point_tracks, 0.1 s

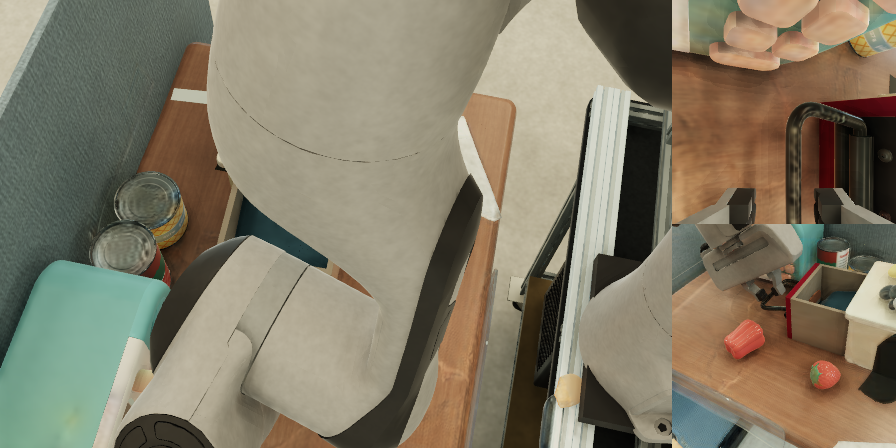R -71 122 781, 11 -9 99, 16 -98 -10, 32. Camera 796, 0 -45 -89
0: (229.6, 390.7, 0.663)
1: (255.6, 381.0, 0.784)
2: (264.1, 327.7, 0.779)

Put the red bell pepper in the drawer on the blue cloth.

0: (228.8, 386.5, 0.662)
1: (254.4, 377.2, 0.784)
2: (262.5, 323.9, 0.778)
